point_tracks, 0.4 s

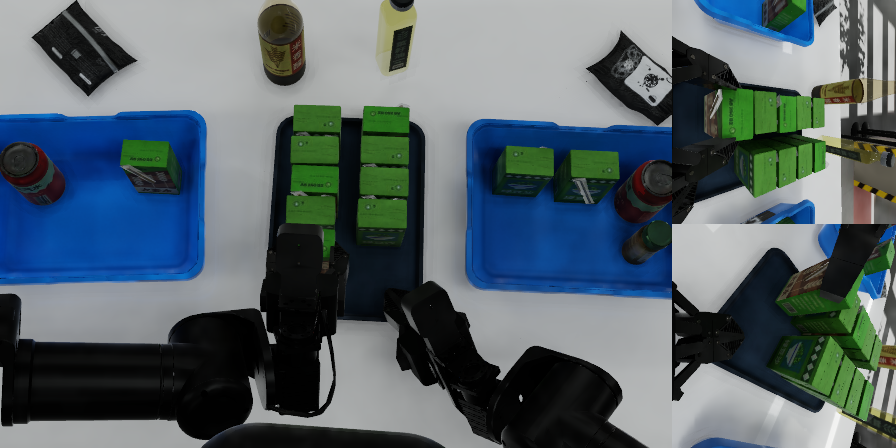R 75 100 1177, -38 -39 84, 84 -52 15, 0. L -33 29 1105, 4 -47 88, 100 5 -2, 54. Camera 1176, 0 -28 -96
0: (433.7, 341.9, 1.076)
1: (385.3, 301.1, 1.175)
2: (397.6, 293.3, 1.178)
10: (303.1, 298.3, 0.999)
11: (338.8, 248.2, 1.104)
12: (280.9, 245.2, 1.106)

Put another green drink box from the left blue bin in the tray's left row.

0: (435.1, 346.8, 1.081)
1: (387.5, 307.1, 1.181)
2: (399.7, 299.4, 1.184)
10: (304.4, 296.3, 1.020)
11: (334.7, 246.6, 1.125)
12: (286.2, 244.3, 1.126)
